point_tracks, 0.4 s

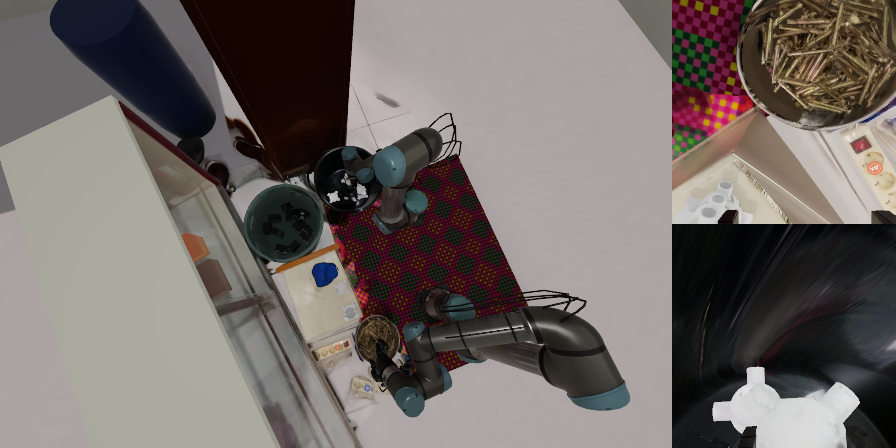R 132 -216 1392, 22 41 88, -55 80 -23, 52. L 157 544 995, -23 3 97, -22 97 -8, 76. Camera 1459, -1 -22 -98
0: (355.0, 176.0, 1.286)
1: (361.1, 183.4, 1.401)
2: (354.8, 192.5, 1.384)
10: (384.8, 366.9, 0.878)
11: (370.4, 362.3, 0.991)
12: (375.0, 339.5, 0.999)

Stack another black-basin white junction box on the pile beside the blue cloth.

0: (339.2, 184.3, 1.218)
1: (350.1, 200.7, 1.286)
2: (347.7, 204.1, 1.267)
10: (378.5, 333.6, 0.896)
11: (358.2, 329.5, 1.001)
12: (365.6, 308.2, 1.006)
